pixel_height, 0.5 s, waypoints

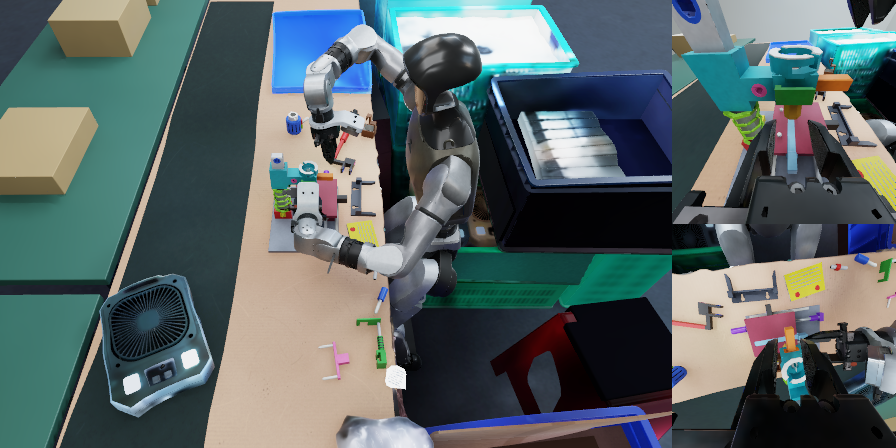R -8 740 780, 17 97 -16, -14 -13 -98, 23. L -65 822 730, -4 29 96, 100 5 2, 34. Camera 948, 0 79 61, 100 0 0

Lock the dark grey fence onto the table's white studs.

R348167154466542454501 L309195126500500500501
